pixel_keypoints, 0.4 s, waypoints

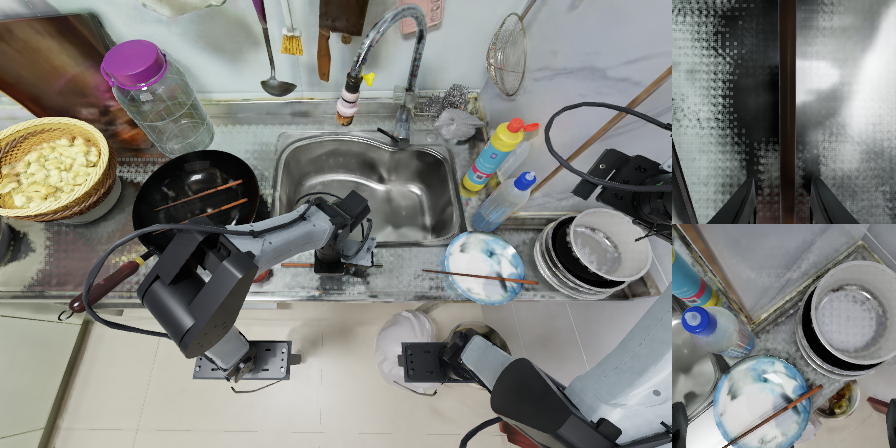R 412 -34 419, 36 -6 93, 79 55 -27, 98. L -13 97 722, 1 43 90, -2 90 -43, 27. Camera 709, -2 -42 -91

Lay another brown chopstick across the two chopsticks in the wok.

R845462500739433501829499499 L493532502494564510495553493
